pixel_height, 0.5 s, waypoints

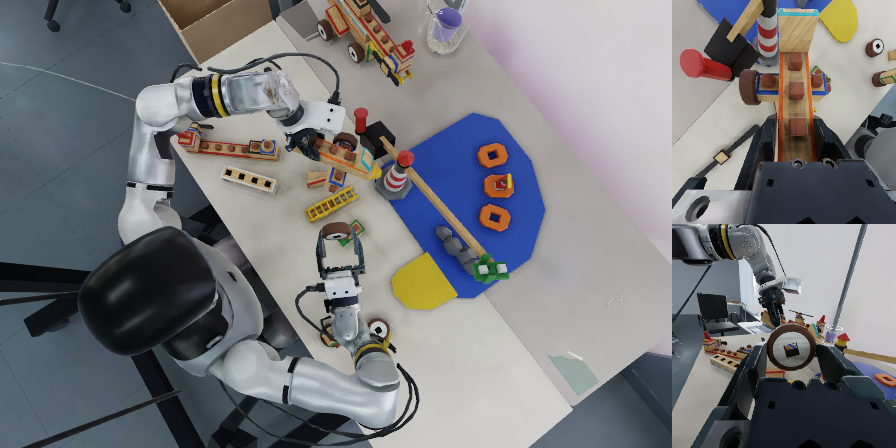R -1 695 112, -12 -12 98, 99 -8 11, 52. L -32 715 281, 41 88 -24, -23 -15 -96, 31. Camera 900, 0 98 19, 100 0 0

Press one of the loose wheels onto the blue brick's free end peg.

R329219159500532564466 L321151186500500500469
